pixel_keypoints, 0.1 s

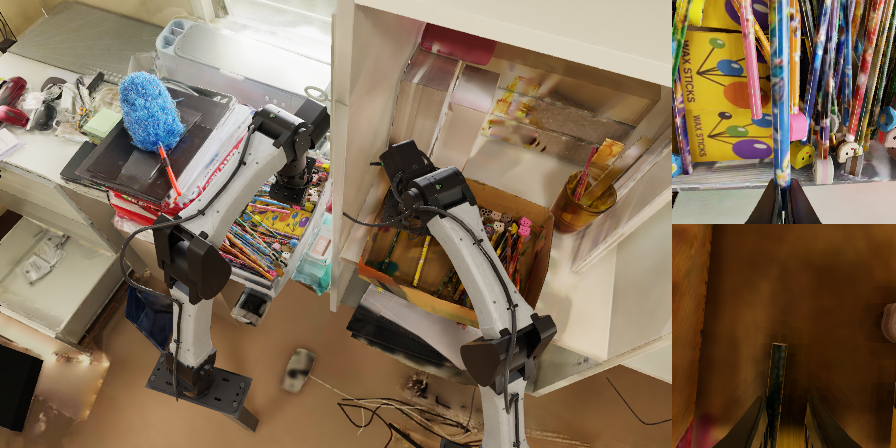R 143 -9 863, 5 13 99, 96 28 -8, 20. L -85 -59 905, -2 36 93, 29 -89 35, 5. Camera 962, 2 -51 -86

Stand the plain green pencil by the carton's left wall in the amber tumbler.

R578481508562494506578501506 L455418500462453499458464501
